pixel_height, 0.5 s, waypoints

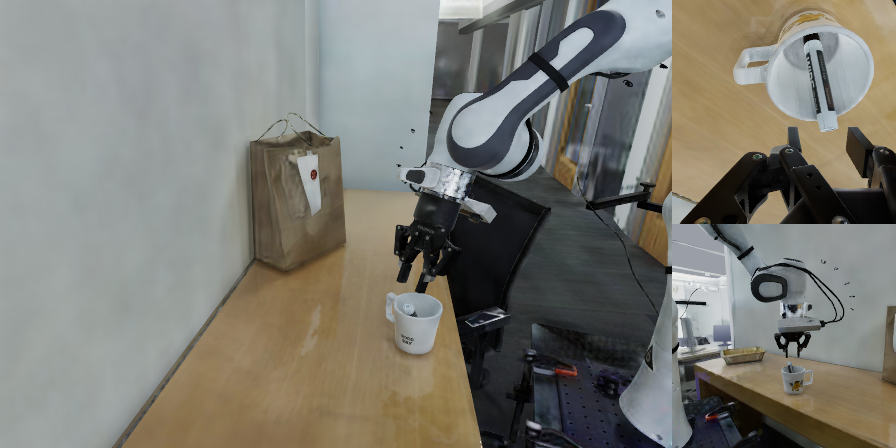R 147 382 693, -28 94 -20, 60 0 -80, 43. Camera 529, 1 36 93, 100 -2 0

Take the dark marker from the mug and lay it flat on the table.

R411304109500470500499
